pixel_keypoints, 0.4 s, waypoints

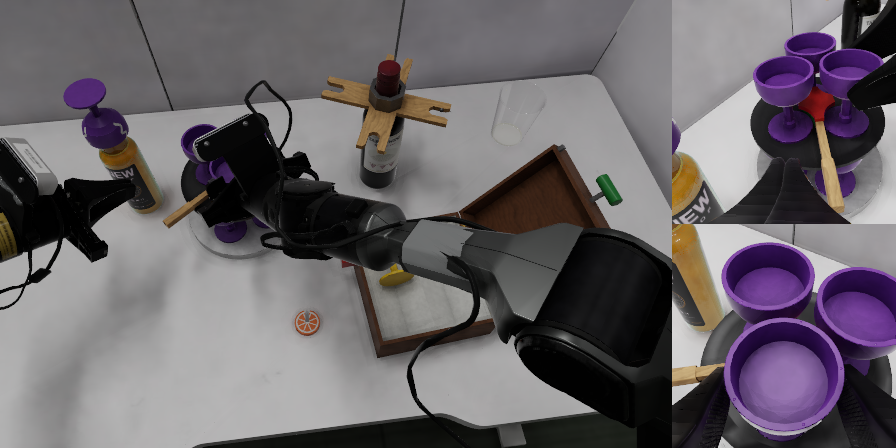R -130 -63 666, -50 -25 83, 79 -52 31, 56. L -267 -42 631, 64 -36 68, 69 67 -29, 0. Camera 694, 0 -51 -86

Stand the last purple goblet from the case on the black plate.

R437457501371454497430404505 L195504504307471502280427514
